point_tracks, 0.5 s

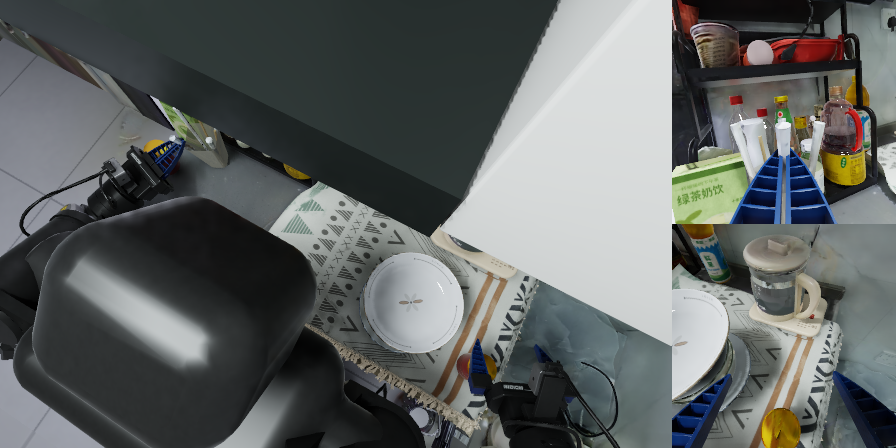R 311 229 725, 7 -59 81, 100 9 -2, 102. L -338 -172 864, 75 -65 -5, 64 75 -13, 3. Camera 963, 0 -30 -96
0: (528.9, 414.8, 0.629)
1: (473.9, 347.2, 0.726)
2: (541.4, 353.7, 0.724)
10: (139.4, 180.9, 0.870)
11: (183.0, 148.1, 0.863)
12: (176.8, 140.4, 0.866)

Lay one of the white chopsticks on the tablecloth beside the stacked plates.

10: (112.3, 158.6, 0.763)
11: (161.7, 120.5, 0.757)
12: (155.5, 113.0, 0.760)
